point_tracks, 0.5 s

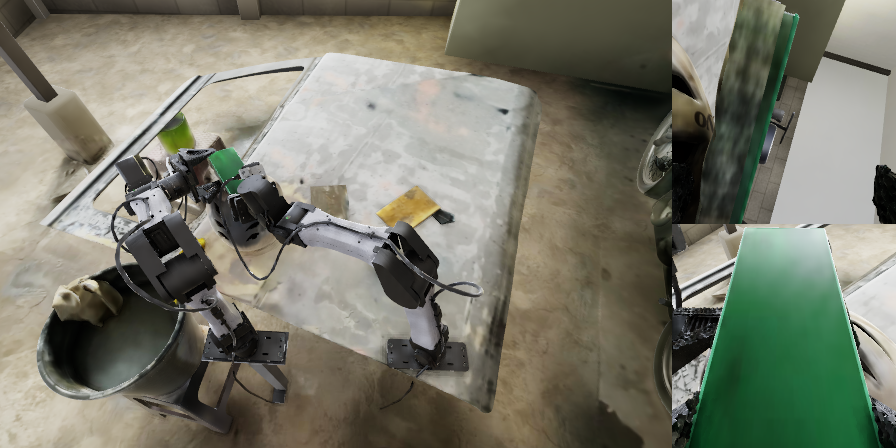R -228 -75 887, -55 -36 75, 83 -35 43, 74. L -307 -145 895, 73 -50 47, -6 -73 -68, 92. Camera 935, 1 -52 -85
0: (264.9, 210.1, 0.797)
1: (228.3, 200.2, 0.867)
2: (263.2, 188.6, 0.908)
10: (171.6, 188.8, 0.839)
11: (209.3, 148.3, 0.857)
12: (222.2, 185.0, 0.933)

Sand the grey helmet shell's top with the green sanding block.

0: (265.1, 224.1, 0.788)
1: (232.5, 214.7, 0.867)
2: (262.6, 204.3, 0.900)
10: (176.9, 197.5, 0.857)
11: (213.8, 157.6, 0.879)
12: (226.2, 194.6, 0.953)
